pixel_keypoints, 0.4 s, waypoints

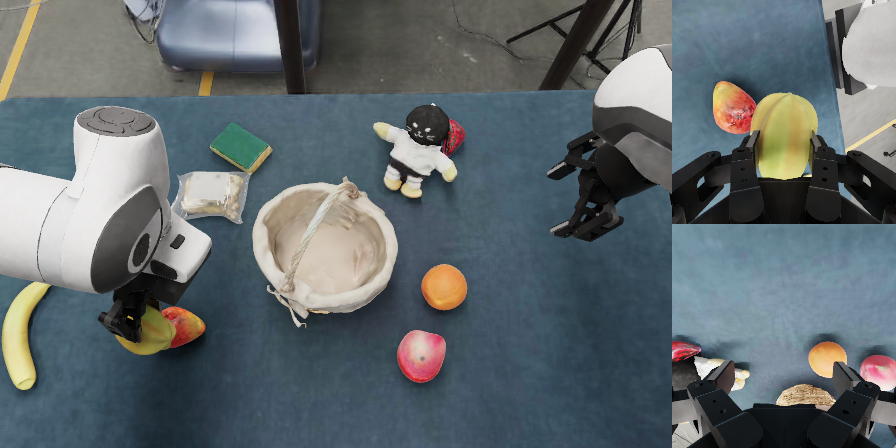R 320 -31 725, -33 35 88, -13 91 -40, 85. L -269 132 699, -19 71 68, -28 63 -73, 39. Camera 857, -1 -41 -91

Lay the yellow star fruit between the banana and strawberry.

R787413500 L236527644249626629256613589
